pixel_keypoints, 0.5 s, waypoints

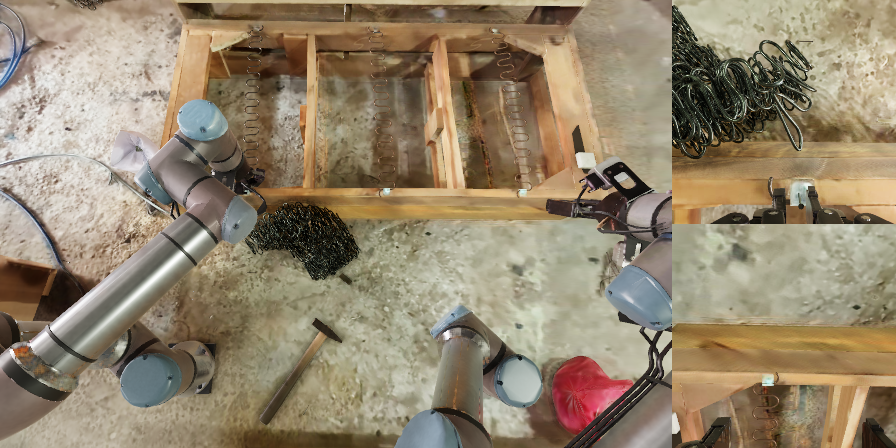R 490 -42 676, -2 -17 98, -100 -1 -2, 88. L -241 -100 864, 0 27 96, -100 0 0, 17. Camera 1044, 1 -28 -96

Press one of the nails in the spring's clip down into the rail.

L400420521403450518420450518
